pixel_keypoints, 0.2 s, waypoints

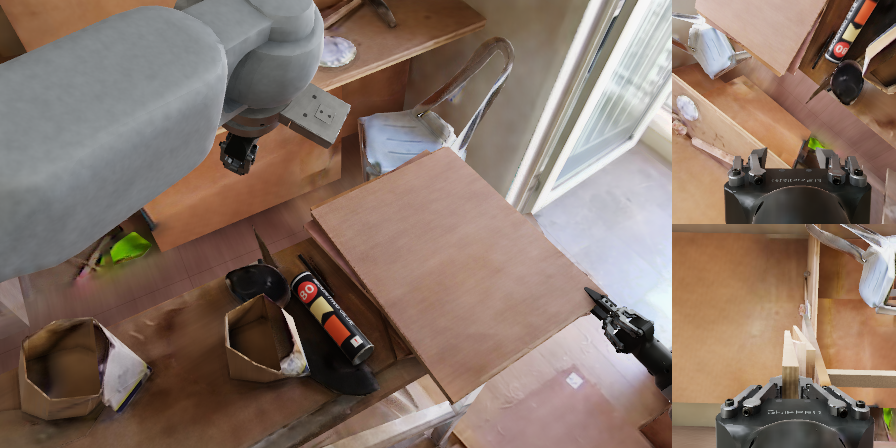R 474 132 933, -54 -67 50, 1 59 80, 17. L -110 -105 660, -16 9 98, -43 89 -16, 60. Camera 869, 0 -60 -80

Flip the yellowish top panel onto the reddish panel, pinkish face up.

R802685498750606504745613489 L417342500403424499432343500
